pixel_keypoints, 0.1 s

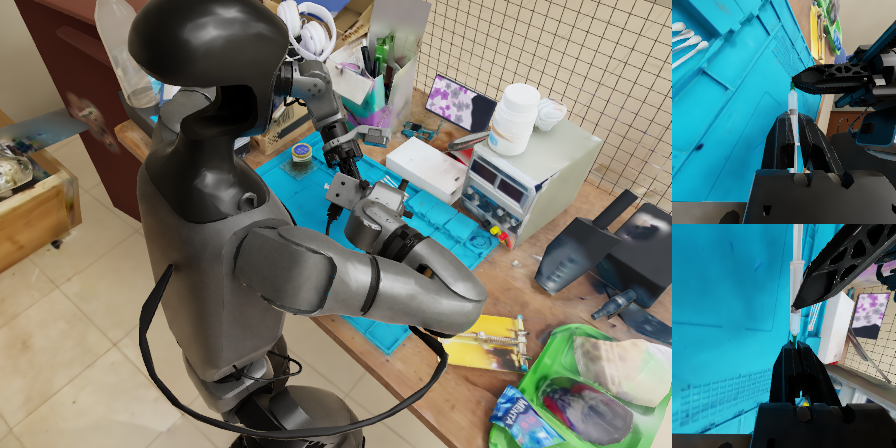R 81 -23 859, 11 1 99, 41 -91 -4, 3. L 41 -48 875, 36 93 -5, -17 1 -99, 9. Camera 688, 0 -66 -75

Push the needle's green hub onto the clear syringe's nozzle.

R546478501545489500550475501 L499364500522458505524459495
